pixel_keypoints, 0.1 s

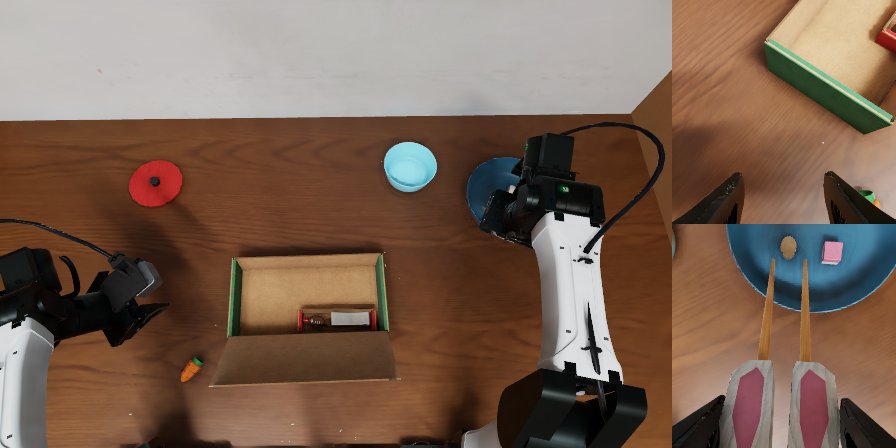R 298 2 772, 12 11 99, 92 36 -15, 53. L -305 127 745, 51 -4 86, 61 72 -32, 39. Camera 896, 1 -41 -91

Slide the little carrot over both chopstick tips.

R690484512650489510687510511 L251634500331634499312589501
